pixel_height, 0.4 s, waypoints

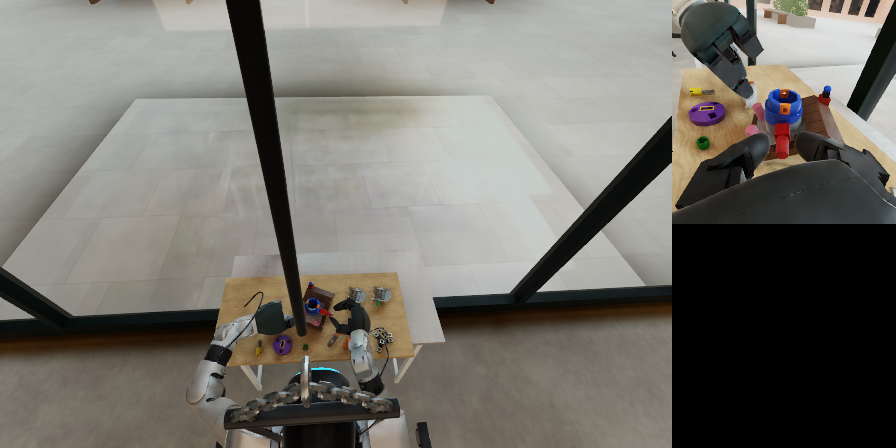R 8 895 413, -88 25 39, 37 -12 92, 23, tips -26 63 125, -26 93 122, -58 39 54. L -172 926 408, 1 87 50, 100 1 -3, 60, tips 17 42 128, 18 109 127, 46 35 50. Camera 1056, 1 75 66, 100 -1 0

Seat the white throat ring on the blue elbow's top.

R334313161500500500506t500501500i500500500 L279322103500500500506t500501500
